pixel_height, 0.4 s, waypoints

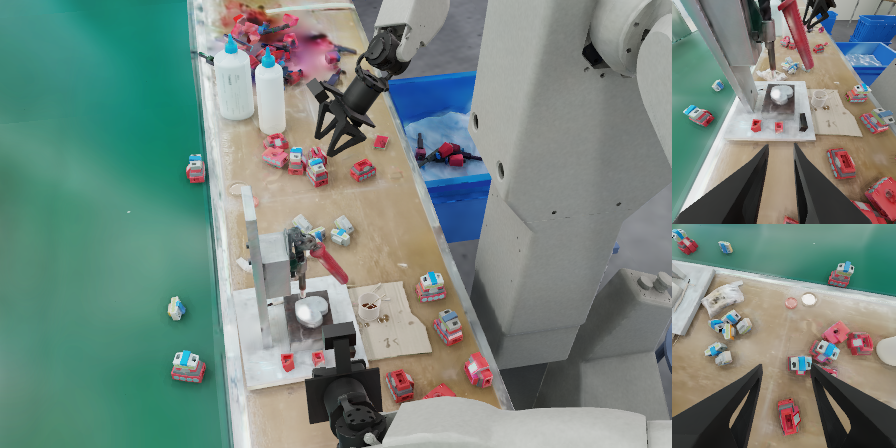R -17 914 1142, -57 78 -26, -39 3 92, 55. L -2 922 627, -17 49 86, 98 0 19, 29. Camera 1027, 0 71 71, 100 0 0

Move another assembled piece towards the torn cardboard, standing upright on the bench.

R327144092502500501501 L333368105
